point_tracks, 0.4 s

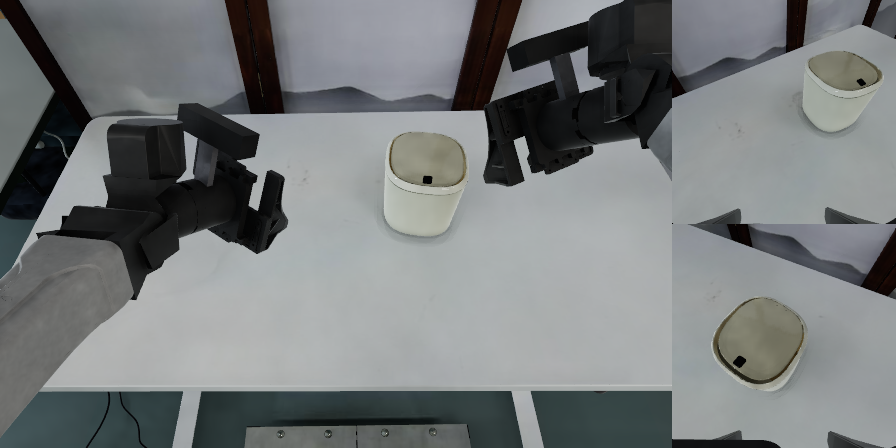R 241 -75 582, -30 -4 95, 90 -35 26, 74. L -104 -15 589, 51 -26 82, 82 45 -36, 73. Camera 644, -2 -59 -80
0: (588.9, 160.0, 0.467)
1: (485.2, 180.5, 0.569)
2: (539.6, 158.5, 0.594)
10: (192.3, 238.1, 0.490)
11: (286.7, 228.5, 0.572)
12: (236.1, 198.7, 0.605)

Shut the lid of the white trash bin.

0: (608.4, 154.2, 0.443)
1: (494.8, 171.4, 0.543)
2: (550.9, 147.0, 0.568)
10: (192.3, 238.1, 0.490)
11: (286.8, 228.6, 0.572)
12: (236.0, 198.8, 0.606)
